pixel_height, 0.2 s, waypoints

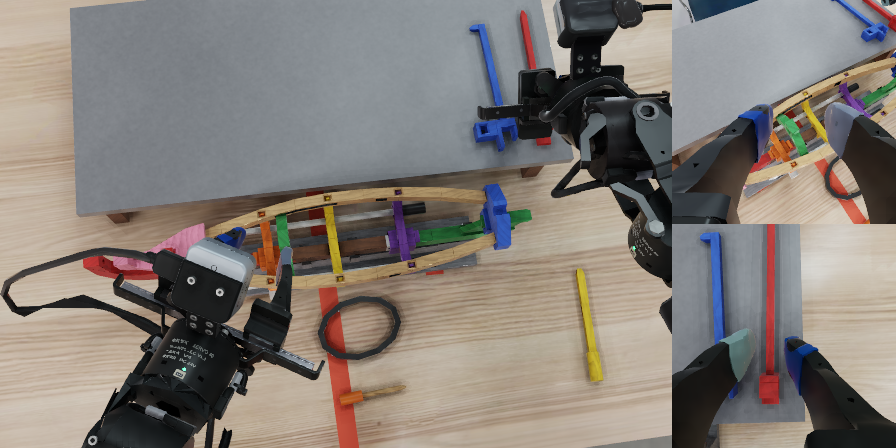R 206 704 331, -5 80 59, 100 0 9, 22. L -59 612 148, 36 42 84, 92 0 -39, 34. Camera 824, 0 97 26, 100 0 0

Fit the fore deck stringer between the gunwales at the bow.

R546084120501500500499 L263245212500500500501
